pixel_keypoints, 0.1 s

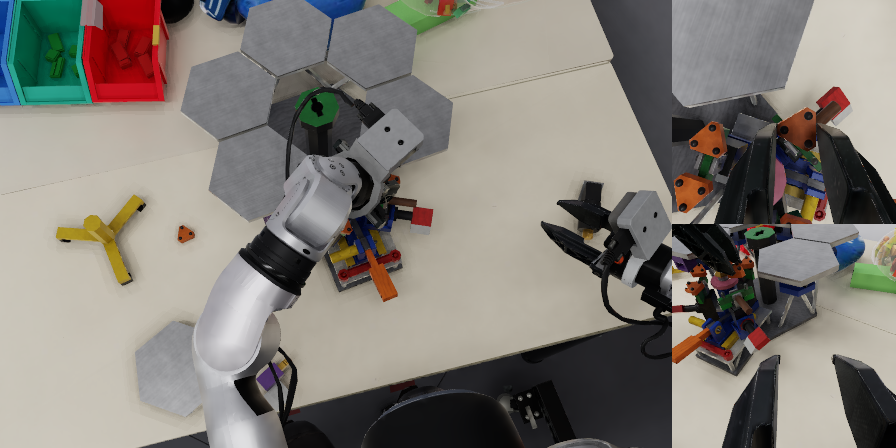R 250 -8 762, -72 -46 51, 65 -70 29, 30. L 59 -52 810, 45 -11 89, 65 72 -24, 21. Camera 929, 0 -31 -95

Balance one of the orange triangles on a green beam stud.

R824569500710511501732469499 L506434511549438517538422510
